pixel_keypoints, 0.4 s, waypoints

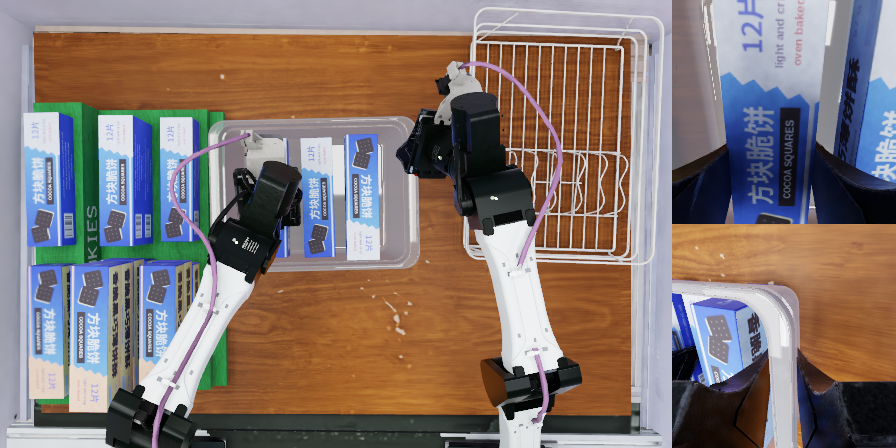R 117 -121 860, -39 -46 80, 90 -3 43, 17. L -113 -43 931, -2 -48 88, 100 -2 1, 51. Camera 971, 0 2 -100

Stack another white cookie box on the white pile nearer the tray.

R610434503566392508576392499 L429521462444467465425468465
